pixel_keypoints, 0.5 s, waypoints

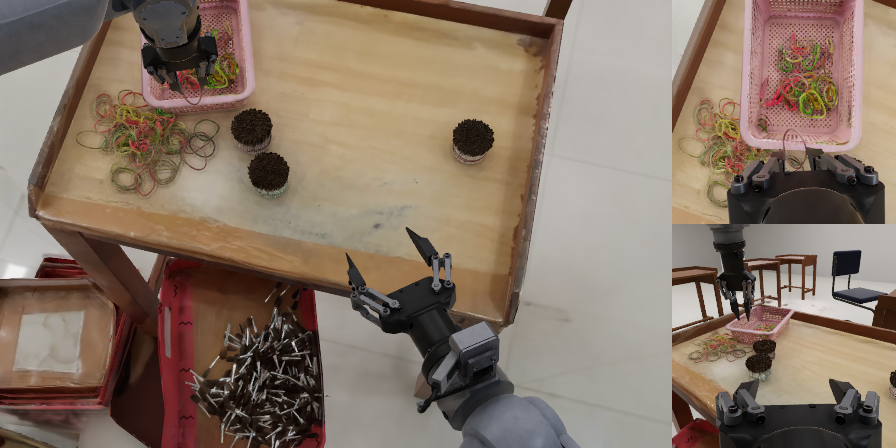R 51 25 937, -39 -65 65, 91 -38 17, 80. L -199 -186 1071, -5 25 97, 97 -20 10, 26. Camera 1193, 0 -39 -92

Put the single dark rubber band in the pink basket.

R588640500503556500581507500 L350155539376214535349221536
